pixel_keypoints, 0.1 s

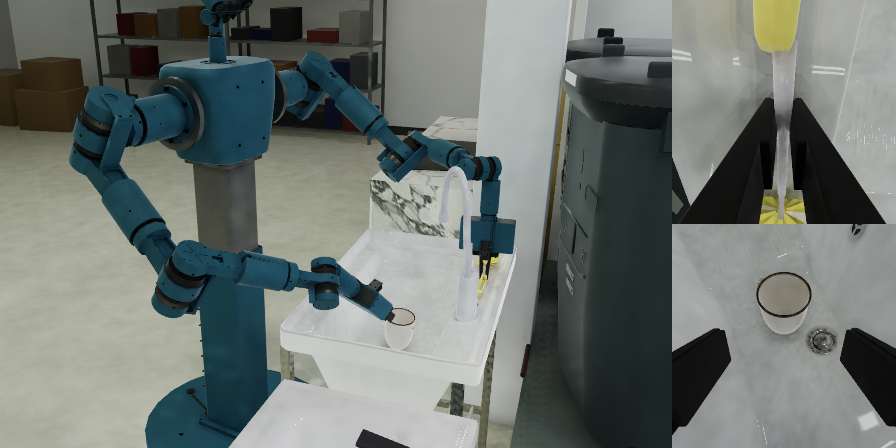R 105 215 1705, 44 42 79, 72 36 -59, 72. L 403 135 1860, -1 95 30, -96 -9 28, 8. Base. Camera 765, 0 -94 -34

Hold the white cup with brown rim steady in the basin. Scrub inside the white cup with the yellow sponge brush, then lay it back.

R522604501528616501555640501 L651513500644575499651576500
